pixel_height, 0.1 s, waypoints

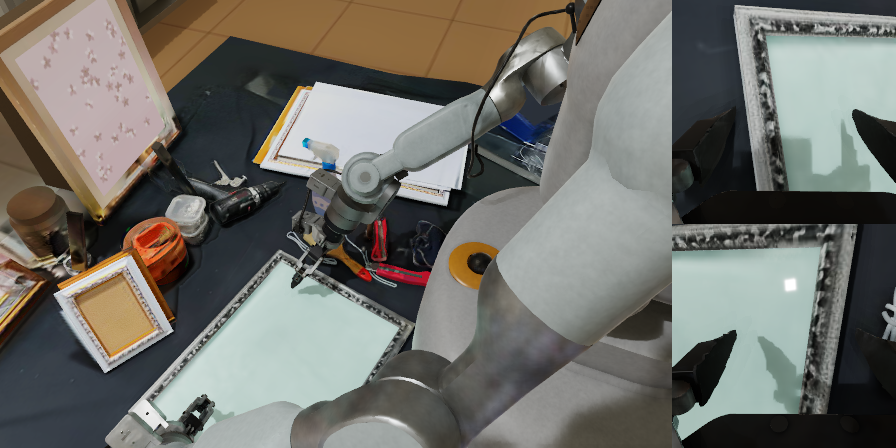R -74 904 627, -44 89 -11, 43 32 85, 92. L -282 907 311, -24 81 53, 66 -26 70, 92. Camera 924, 0 76 65, 100 0 0

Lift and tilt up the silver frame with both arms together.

R303277019500500500500 L179425013500499500500
